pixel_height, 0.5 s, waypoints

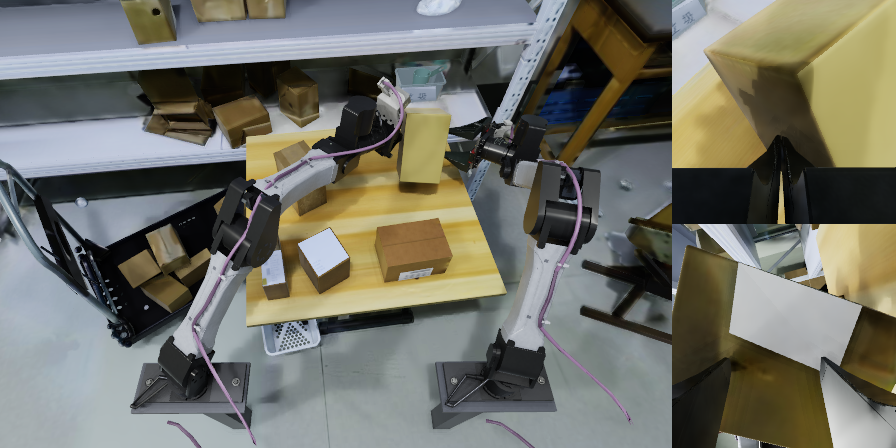R 275 709 713, -80 14 59, -2 97 -26, 62. L 153 684 709, 73 24 64, 66 -1 -75, 0. Camera 849, 0 84 55, 100 0 0

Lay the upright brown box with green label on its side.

R445146134535484498499 L416139168502516497500
